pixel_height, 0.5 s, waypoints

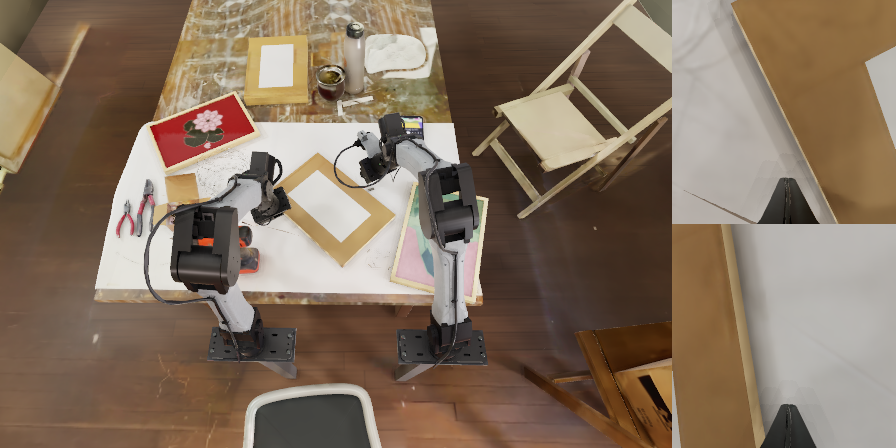R 62 892 632, -46 85 27, 78 24 57, 0. L -185 895 506, 8 96 28, 92 -18 35, 0. Camera 933, -2 89 46, 100 2 0

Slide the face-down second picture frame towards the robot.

R362176018506487503500 L274217022499494504500
